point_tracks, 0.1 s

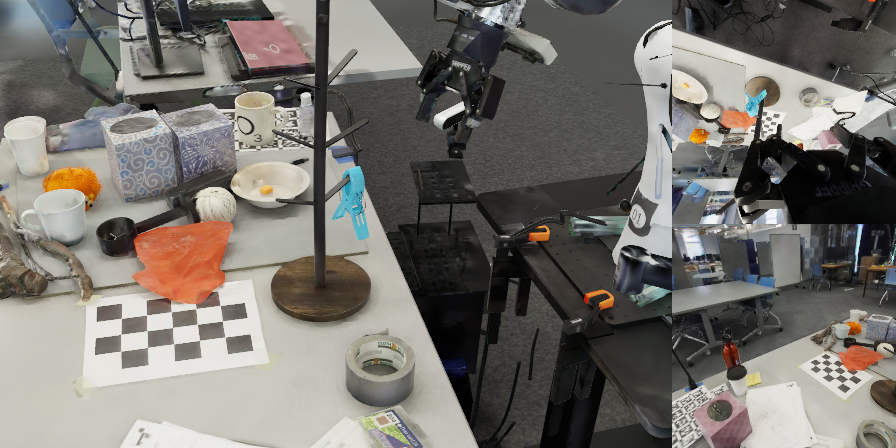R 152 -135 1249, -36 90 25, 52 42 -75, 87. Camera 898, 0 -83 -55
0: (472.4, 53.8, 1.219)
1: (418.4, 119.8, 1.289)
2: (463.1, 144.3, 1.209)

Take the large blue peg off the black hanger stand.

0: (456.2, 55.7, 1.264)
1: (399.0, 116.5, 1.328)
2: (443.5, 142.4, 1.253)
